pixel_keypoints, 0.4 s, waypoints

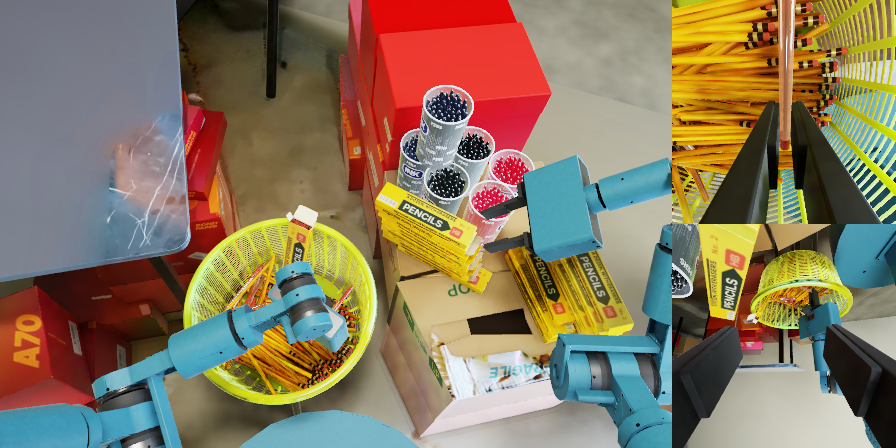R 253 9 866, -74 29 61, -6 87 -49, 54. L -39 213 1050, 7 46 89, 80 51 -33, 7. Camera 1507, 0 -49 -87

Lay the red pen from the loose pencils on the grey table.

R726475499651477501655541497 L458563367472606383462599380
